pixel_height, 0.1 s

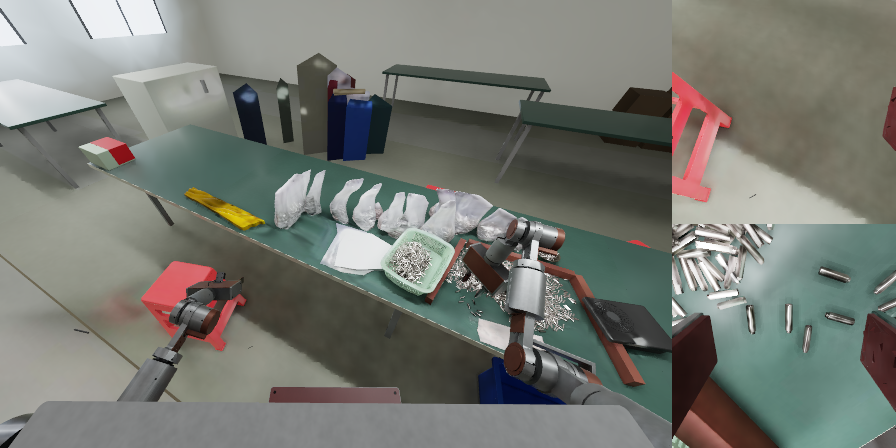R 501 742 439, 1 100 0, 29 0 -96, 60. L -423 803 499, -1 67 74, 100 -1 2, 84. Base. Camera 816, 0 69 72, 100 0 0

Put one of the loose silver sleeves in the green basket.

R470288062500500500498 L230281013500500500500 B500500500
